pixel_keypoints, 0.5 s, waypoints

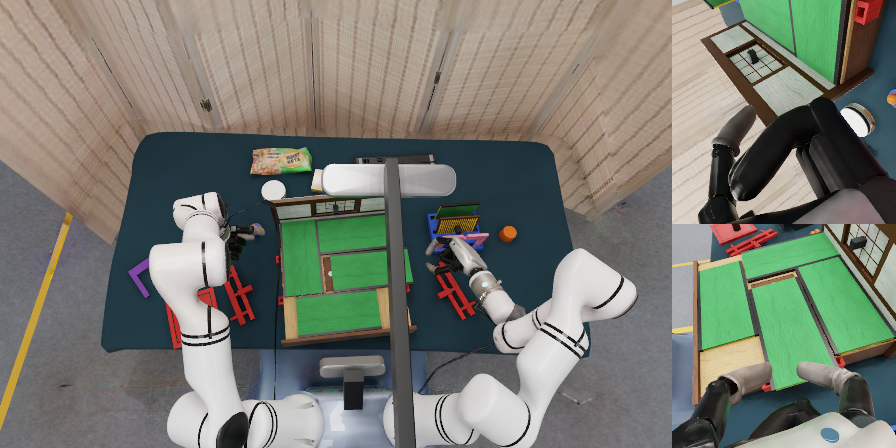R 234 90 1098, -76 21 61, 15 -86 48, 21, tips 14 96 116, 4 118 150, -8 77 94, -25 82 77, -43 75 77. L -209 28 1123, 71 -33 63, -58 24 78, 52, tips 23 89 127, 44 133 144, 34 76 79, 51 74 70, 61 80 51. Camera 1238, 1 -40 -92

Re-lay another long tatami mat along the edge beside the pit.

R639550546591562524595546539t500500500i500499500l500500500 L380542500413523503428512497t500501499i500500500m500500500
